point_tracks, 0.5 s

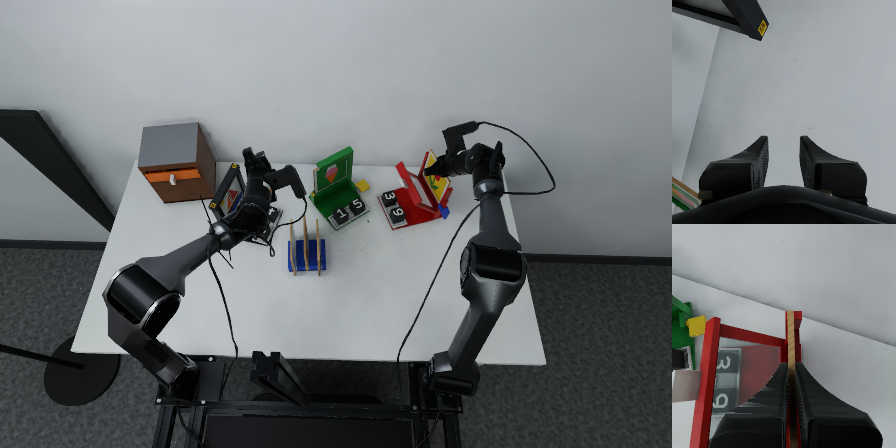R 277 -157 1018, -18 -10 98, 95 -29 14, 5. L -179 -155 934, -8 -62 78, -31 -73 -61, 26. Camera 1001, 1 -47 -88
0: (461.6, 162.9, 0.900)
1: (435.0, 166.7, 1.016)
2: (443.4, 164.2, 1.019)
10: (259.5, 187.8, 0.841)
11: (259.4, 153.2, 0.920)
12: (267.2, 168.6, 0.948)

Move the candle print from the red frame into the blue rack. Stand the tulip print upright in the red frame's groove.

0: (458.6, 169.5, 0.924)
1: (433.6, 171.6, 1.040)
2: (440.3, 169.6, 1.043)
10: (259.5, 187.9, 0.840)
11: (259.3, 153.1, 0.920)
12: (267.2, 168.6, 0.948)
